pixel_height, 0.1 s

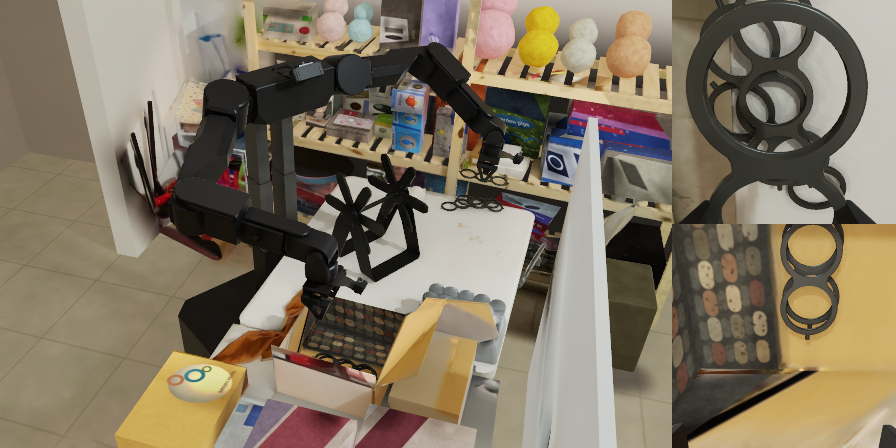R -25 1042 1182, 4 100 6, -38 7 -92, 77. L 502 1102 1903, -7 100 6, -31 4 -95, 50. Base. Camera 1233, 0 56 83, 100 0 0

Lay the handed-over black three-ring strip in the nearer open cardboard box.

R328293222504499492501 L486166175488508502489 B500500500
